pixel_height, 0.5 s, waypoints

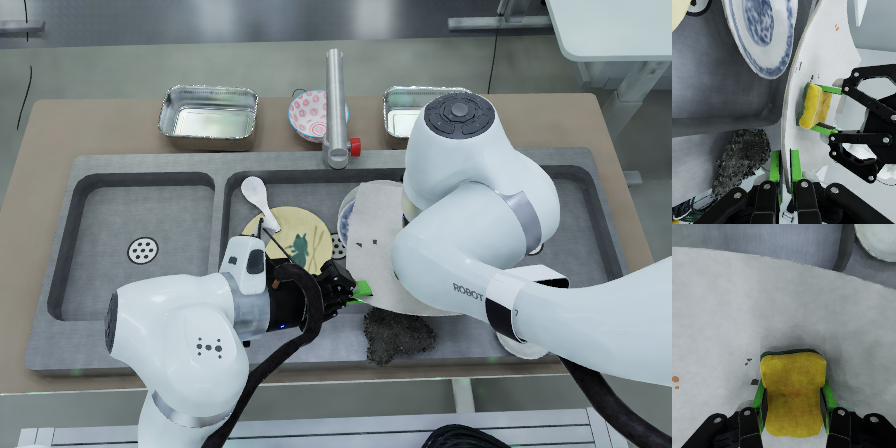R 142 750 344, 5 100 0, 14 0 -99, 44. L 47 735 285, 82 48 30, 38 -86 33, 7. Camera 878, 1 88 48, 100 -2 0

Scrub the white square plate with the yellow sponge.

R418232125533499500460 L360292143500500500493
